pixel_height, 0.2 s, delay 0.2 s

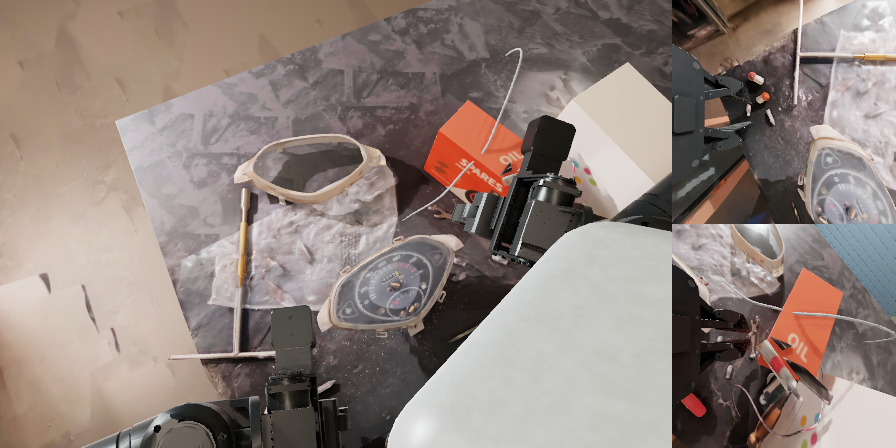R 210 724 254, -4 93 36, 95 15 -28, 11. L -26 740 -43, 7 100 0, 99 -7 9, 37. Camera 772, 0 95 32, 100 0 0

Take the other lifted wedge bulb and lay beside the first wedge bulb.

R458222107497474497489 L309364094508480470491
